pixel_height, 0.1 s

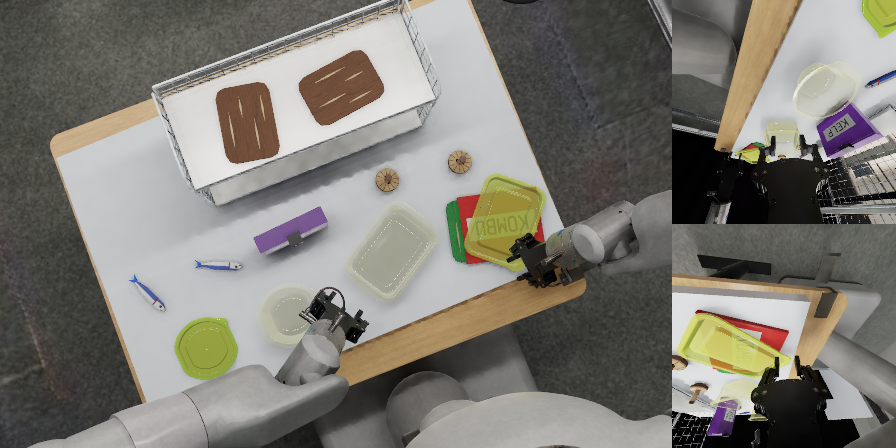R 315 1347 34, -25 96 -16, 48 -2 -88, 28. L 14 1269 -35, 20 94 28, -82 0 57, 44. Camera 1378, 0 100 8, 100 0 0

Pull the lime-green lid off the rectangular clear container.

R525266050500500500501 L343309109500500500499
